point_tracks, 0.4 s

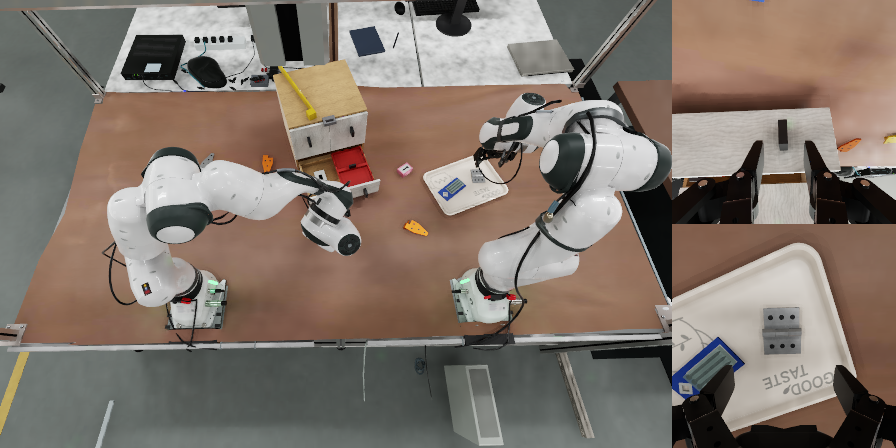R 614 -237 1291, 3 42 91, 100 0 -3, 88. L -30 -51 1219, -20 -32 93, -96 23 -13, 36. Camera 1192, -2 -41 -91
0: (500.6, 146.5, 1.183)
1: (474.1, 165.7, 1.293)
2: (501.1, 165.4, 1.290)
10: (334.2, 220.2, 1.108)
11: (321.1, 212.2, 1.216)
12: (335.2, 208.9, 1.223)

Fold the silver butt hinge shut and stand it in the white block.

0: (498.7, 152.1, 1.204)
1: (472.6, 170.3, 1.314)
2: (498.9, 169.8, 1.313)
10: (334.2, 219.9, 1.108)
11: (321.1, 211.9, 1.215)
12: (335.1, 208.6, 1.222)
